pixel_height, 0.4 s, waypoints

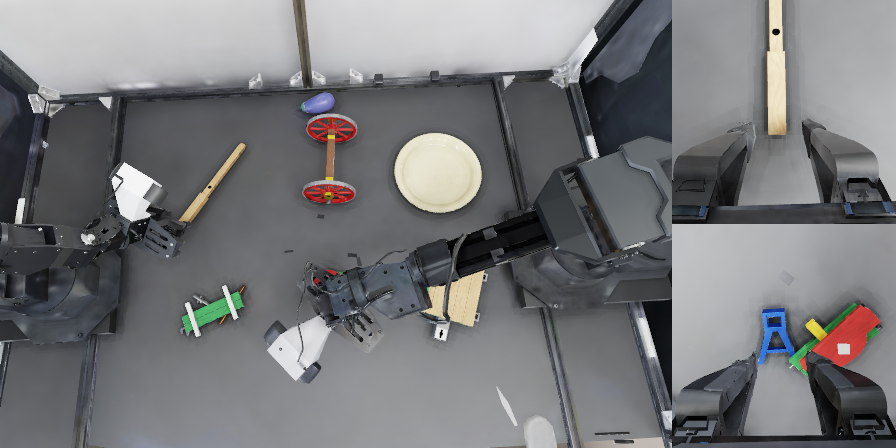R 3 734 80, -3 100 1, -72 -3 70, 37. L -311 764 256, 30 82 50, 86 0 -51, 37. Camera 810, -1 95 31, 100 1 0

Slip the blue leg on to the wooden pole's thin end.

R342317048498494497501 L176219047500500500501
